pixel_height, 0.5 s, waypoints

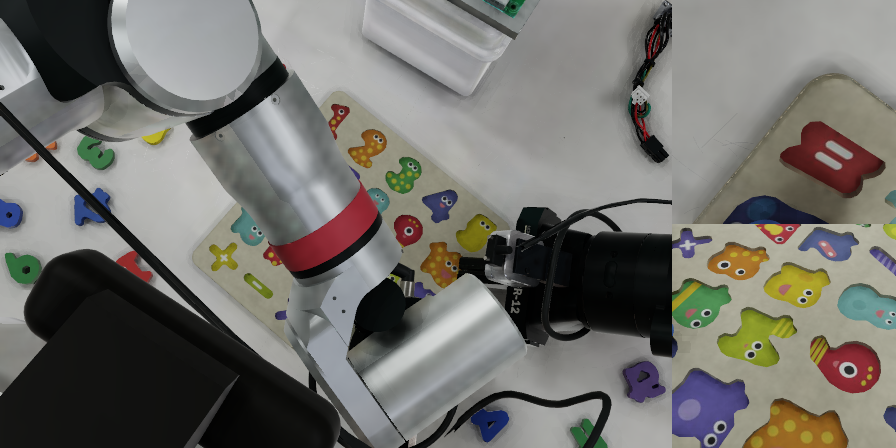R 133 806 101, -81 56 15, 17 0 98, 0. L 47 797 40, -3 99 13, -100 -4 5, 43. Camera 826, 0 98 18, 100 0 0

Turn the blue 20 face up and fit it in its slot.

R478275018500500499500 L387336023500500500489
